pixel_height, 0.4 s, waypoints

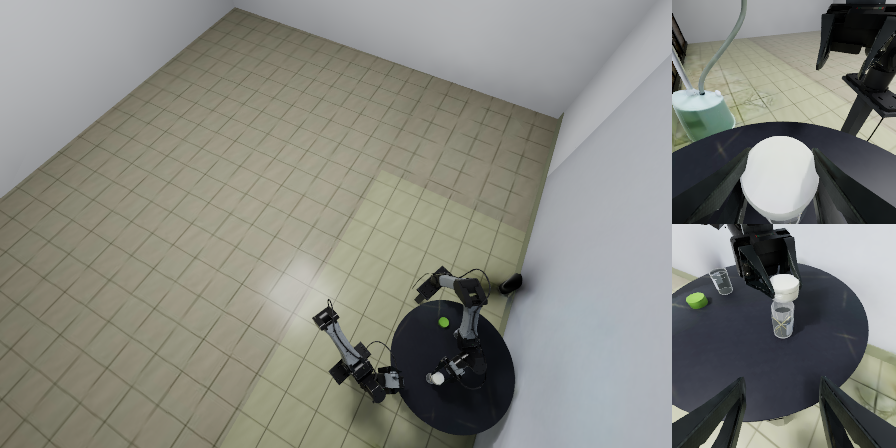R 279 1529 33, 89 46 4, 5 -1 -100, 60. L 452 1545 39, -81 27 -52, -54 0 84, 48. Camera 2056, 0 88 47, 100 0 0

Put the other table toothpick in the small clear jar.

R400380528500500500501 L436378484502499500489
